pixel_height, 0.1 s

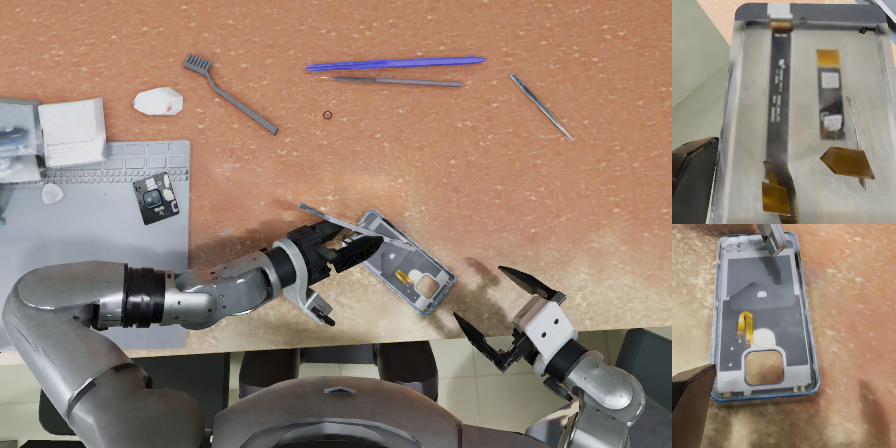R 185 613 -1, -59 53 60, 72 1 69, 81. L 23 609 80, 80 43 42, -58 73 37, 74. Camera 703, -1 99 15, 100 1 0

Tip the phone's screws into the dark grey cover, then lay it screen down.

R483295090500500500500 L356239091510512495486
